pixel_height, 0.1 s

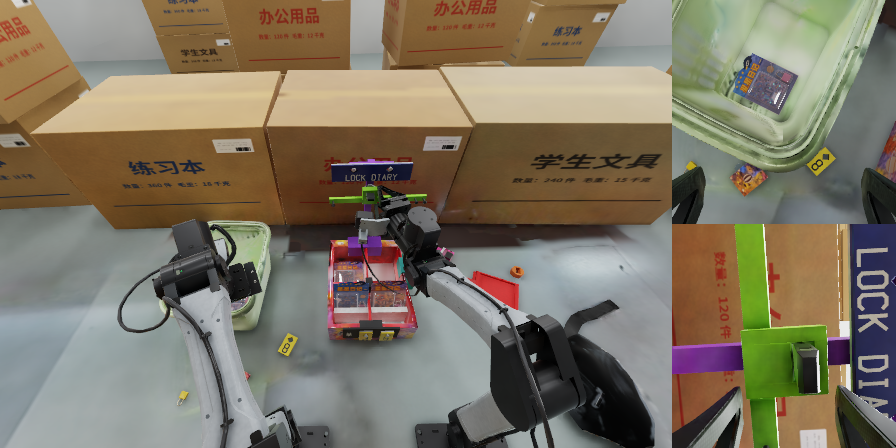R 105 500 554, -35 -2 94, 4 -100 0, 59. L -248 549 315, -18 89 41, 92 0 40, 95. Camera 822, -2 73 68, 100 2 0

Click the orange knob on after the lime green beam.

R382203320500500500499 L228291273500500500501
